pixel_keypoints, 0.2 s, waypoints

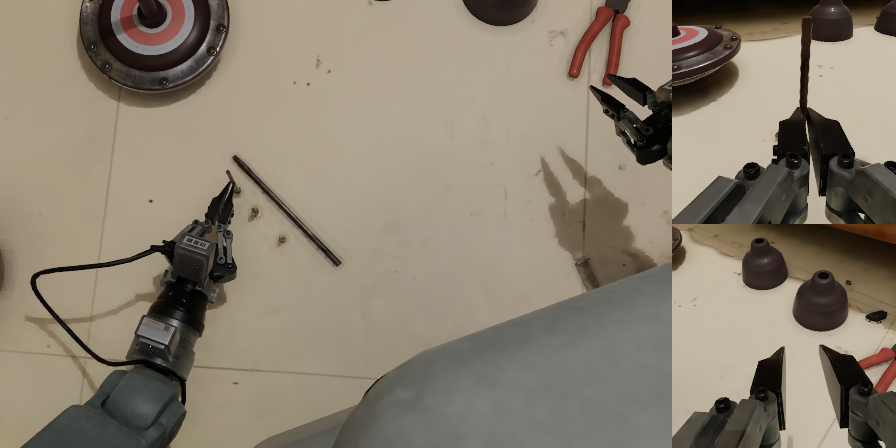R 307 -157 1039, -47 -57 68, 82 -57 10, 24. L -133 -44 1144, 30 -87 39, 95 31 -5, 4. Camera 1191, 0 -17 -99

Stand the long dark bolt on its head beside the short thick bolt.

R843374500750312500784277500 L360573499400449500385442499
